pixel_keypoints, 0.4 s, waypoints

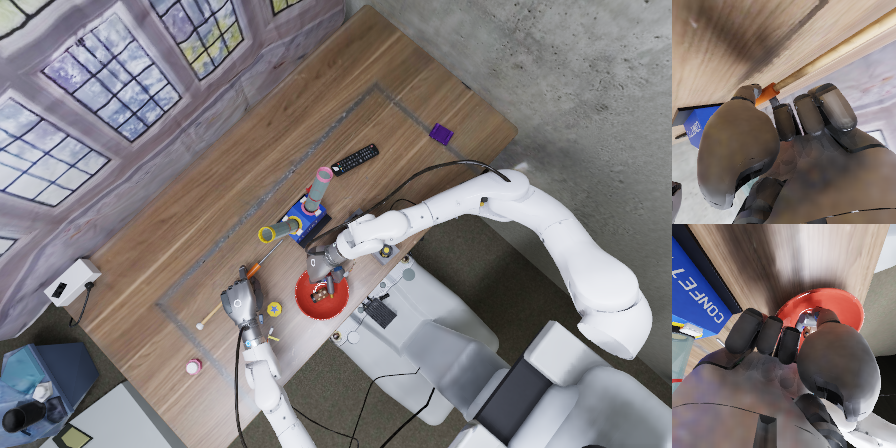R -18 169 1047, 28 34 90, 95 5 -31, 18, tips -44 -147 234, -43 -175 234, -17 -140 135, 2 -140 134, 18 -144 125. L -265 155 1059, -19 -34 92, -65 -67 -37, 15, tips -56 152 225, -56 177 225, -28 144 137, -6 147 132, 11 152 128. Camera 1123, 0 -17 -98

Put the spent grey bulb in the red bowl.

R482571512491583508498584514t500500500i500499500r500500500 L412606500412572503416579497t500500500i500499500l500500500
